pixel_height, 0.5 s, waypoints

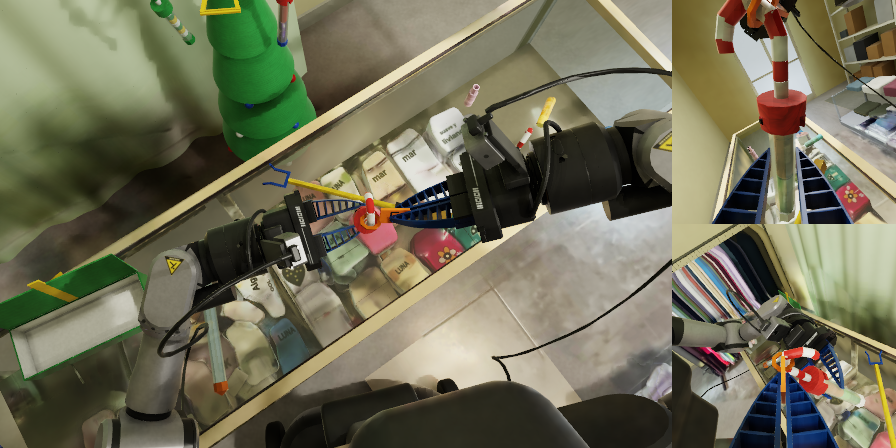R 82 576 161, -92 36 -15, 0 40 92, 4. L 35 697 197, 96 -2 29, 27 39 -88, 23. Camera 910, 0 97 25, 100 0 0

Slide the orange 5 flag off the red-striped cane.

R401216337490500501496 L359209218511501500477
